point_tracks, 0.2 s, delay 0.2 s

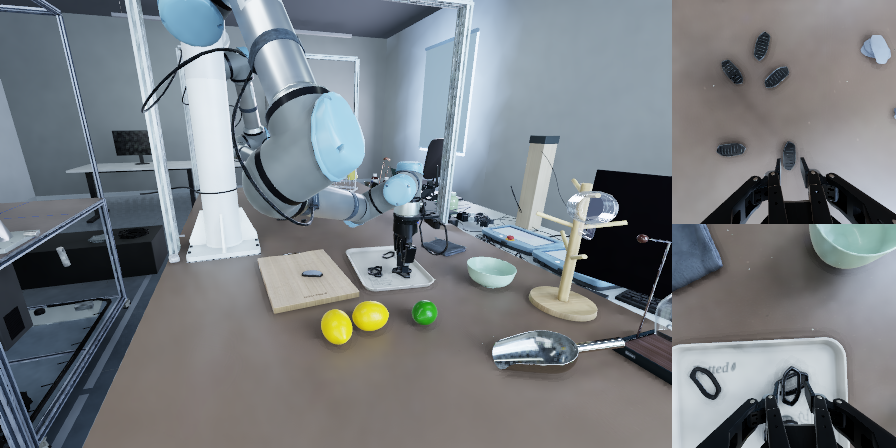R 211 134 999, 0 95 30, 13 30 -95, 42. L -158 -57 1552, 0 95 31, 100 -1 2, 33. Camera 464, 0 -95 -31
0: (405.1, 230.3, 0.963)
1: (399.5, 262.2, 1.028)
2: (405.9, 270.6, 0.969)
10: (303.1, 188.3, 1.515)
11: (309.3, 212.4, 1.553)
12: (298.4, 212.4, 1.552)

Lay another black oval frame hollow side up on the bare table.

0: (404.6, 232.0, 0.964)
1: (401.1, 266.3, 1.011)
2: (403.3, 269.3, 0.990)
10: (303.1, 188.3, 1.515)
11: (309.4, 212.4, 1.552)
12: (298.4, 212.4, 1.551)
